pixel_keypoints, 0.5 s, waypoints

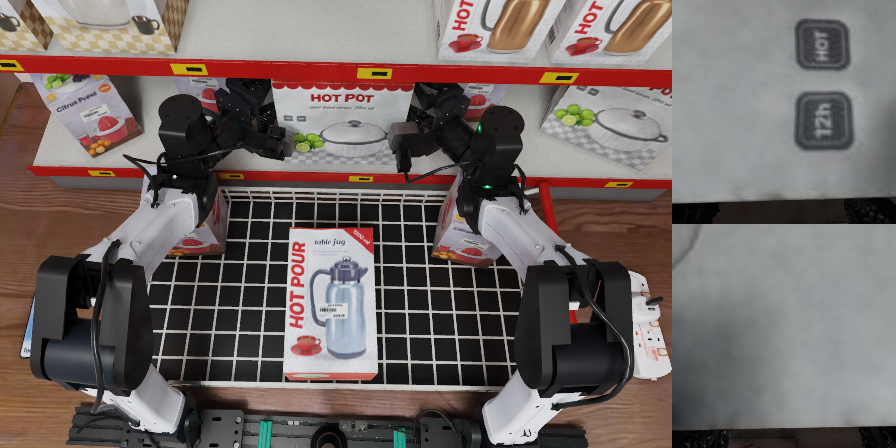R 130 -218 743, -55 -74 38, 4 -48 -88, 63. L -109 -220 738, 59 -69 43, -5 49 87, 62. Camera 864, 1 -41 -91

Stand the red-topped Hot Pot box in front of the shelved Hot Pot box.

R608387543556347532562299542 L400377526454343515453296523
